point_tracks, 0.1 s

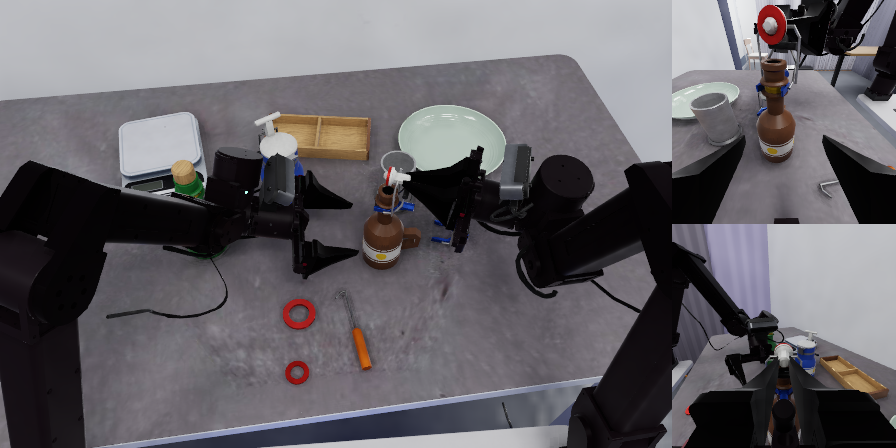R 103 -56 703, -96 -27 13, 29 -76 58, 13. L 16 7 774, 95 12 28, 8 79 -61, 87. Camera 717, 0 -60 -80
0: (500.7, 205.5, 0.688)
1: (409.8, 191.2, 0.693)
2: (414.9, 173.6, 0.713)
10: (267.1, 218.5, 0.741)
11: (350.3, 258.2, 0.741)
12: (343.7, 201.1, 0.807)

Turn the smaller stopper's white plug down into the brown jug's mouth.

0: (500.7, 205.5, 0.688)
1: (410.3, 189.5, 0.695)
2: (414.4, 175.2, 0.711)
10: (267.4, 239.9, 0.752)
11: (353.8, 266.3, 0.761)
12: (336.9, 210.2, 0.824)
